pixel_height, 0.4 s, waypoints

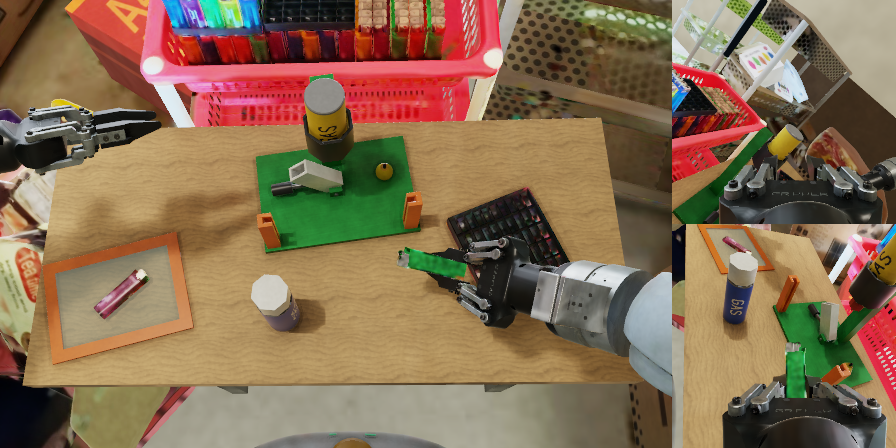R 84 714 206, -58 71 40, 24 -31 92, 21. L -214 561 315, 92 23 31, 38 -62 -68, 33. Camera 1364, -4 94 34, 100 4 0

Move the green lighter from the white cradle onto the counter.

R542325580467526495479 L134123805500499500501
